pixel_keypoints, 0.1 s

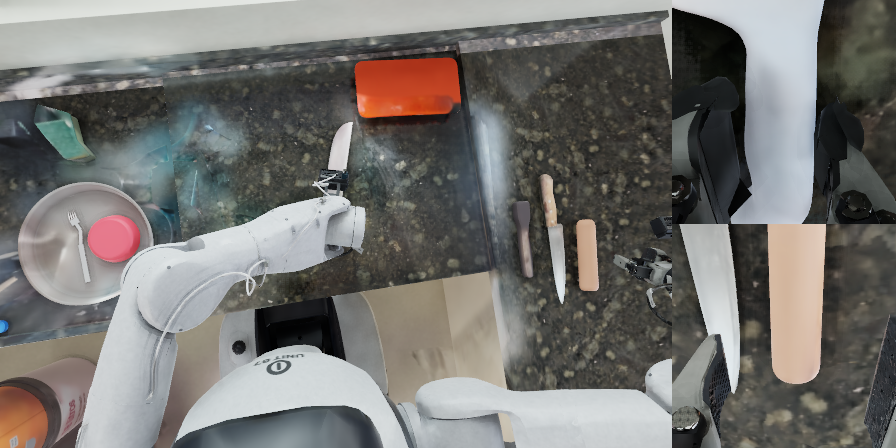R 666 79 887, -10 -26 96, 100 -2 10, 62. L -3 -1 979, -2 -2 100, 100 9 2, 29. Camera 972, 9 -6 -99

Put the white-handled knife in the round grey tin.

R841583500775552500810551500 L497506478501504480492503481
